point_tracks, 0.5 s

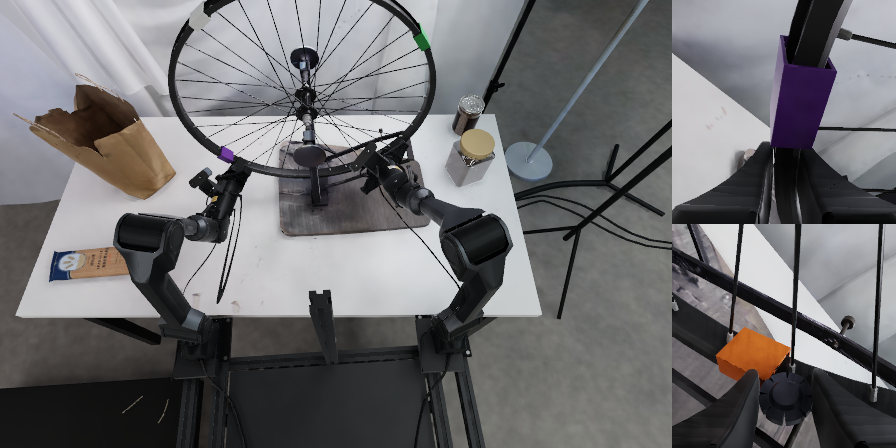R 113 -177 1038, -14 -47 87, 63 -73 -29, 28. L -264 -164 1036, 15 -81 56, 70 -31 -64, 13. Camera 1021, -2 -46 -89
0: (388.8, 174.4, 0.933)
1: (371.6, 165.7, 1.045)
2: (383.3, 151.9, 1.031)
10: (224.7, 197.9, 0.969)
11: (242.0, 161.1, 1.025)
12: (235.4, 166.2, 1.047)

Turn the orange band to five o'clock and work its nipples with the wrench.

0: (383.5, 178.4, 0.936)
1: (373.5, 160.5, 1.039)
2: (378.9, 155.4, 1.032)
10: (225.1, 197.0, 0.968)
11: (242.1, 160.3, 1.025)
12: (236.3, 164.6, 1.044)
